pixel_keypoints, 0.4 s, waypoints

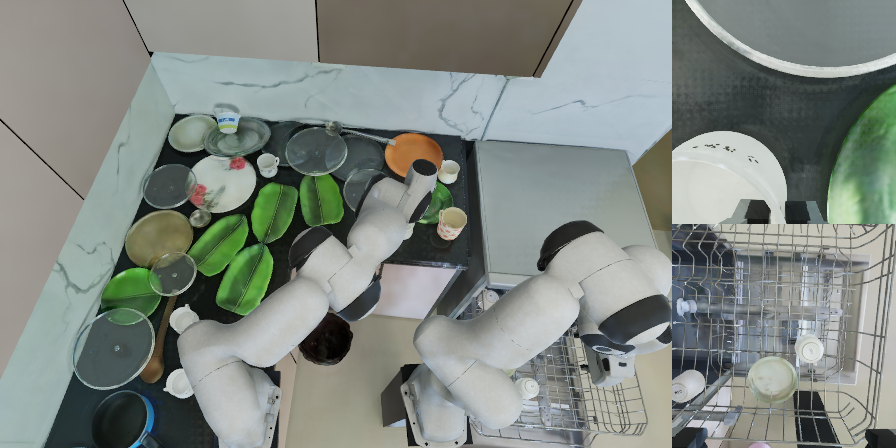R 706 365 1169, -10 46 88, -5 88 -46, 78. L 243 -15 1368, -1 51 86, 59 -69 41, 7. Camera 1250, -1 -48 -88

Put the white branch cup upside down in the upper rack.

R781596458733568450740624481 L571420417572459413570464415
